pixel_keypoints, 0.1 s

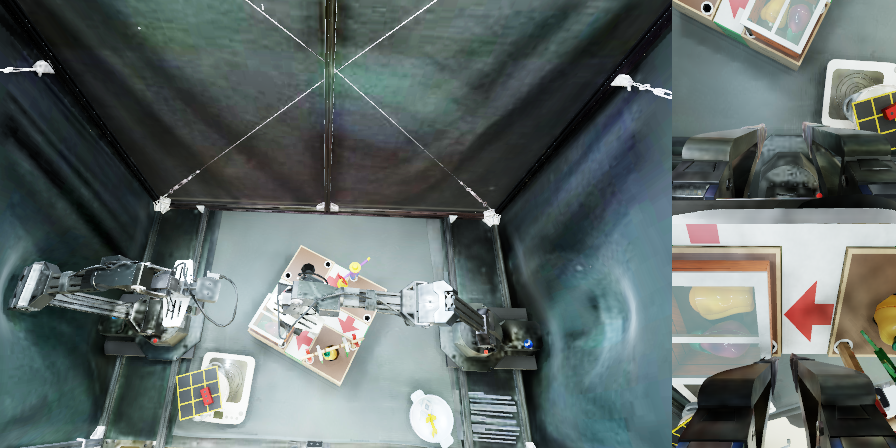R -120 294 1054, -13 60 79, 88 43 -18, 8. L -336 195 953, 24 42 87, -3 90 -43, 30. Camera 1244, 3 -43 -90

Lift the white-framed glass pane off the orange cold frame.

R460628494454653494460658495 L339600507365633508368607505
